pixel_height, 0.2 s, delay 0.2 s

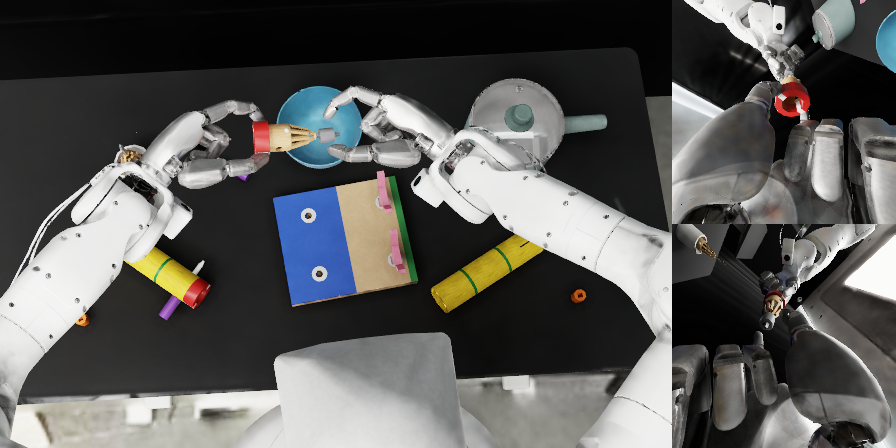R -4 993 403, -96 22 -15, 13 -11 -99, 41, tips -58 -67 200, -55 -118 199, -30 -76 98, -10 -80 92, 9 -86 81. L -110 987 388, 95 31 7, -13 17 98, 45, tips -49 70 195, -50 126 196, -25 80 96, -5 82 91, 13 87 82. Camera 1283, 0 96 26, 100 0 0

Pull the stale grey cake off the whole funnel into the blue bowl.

R327135287500499501499 L259142296500500500492t500500500i500500500m500500500
